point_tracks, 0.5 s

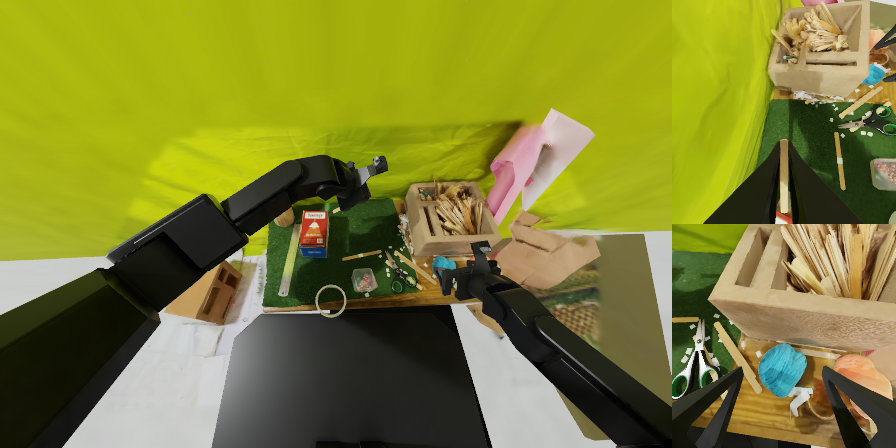R 313 115 567, -12 -24 96, 98 -16 8, 91. L 78 -77 554, 62 11 78, 24 92 -32, 8. Base. Camera 605, 0 -50 -87
0: (490.7, 291.9, 0.452)
1: (433.9, 271.2, 0.563)
2: (473.0, 263.7, 0.572)
10: (337.8, 182.6, 0.461)
11: (367.7, 199.3, 0.549)
12: (364.6, 189.7, 0.558)
base: (0.000, 0.000, 0.000)

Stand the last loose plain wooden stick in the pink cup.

0: (490.6, 292.0, 0.452)
1: (433.7, 271.3, 0.563)
2: (473.1, 263.7, 0.572)
10: (306.6, 184.7, 0.440)
11: (349.4, 186.4, 0.516)
12: (344.9, 178.8, 0.523)
